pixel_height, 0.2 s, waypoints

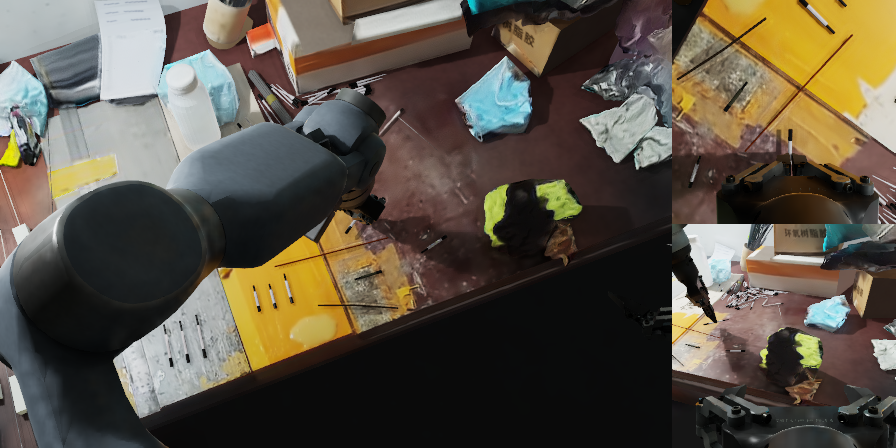R 371 804 293, -50 59 64, 80 2 60, 103. L 31 925 421, 11 98 18, -84 -1 55, 3. Camera 944, 0 92 40, 100 0 0

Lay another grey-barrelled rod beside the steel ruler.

L358215023500500500497
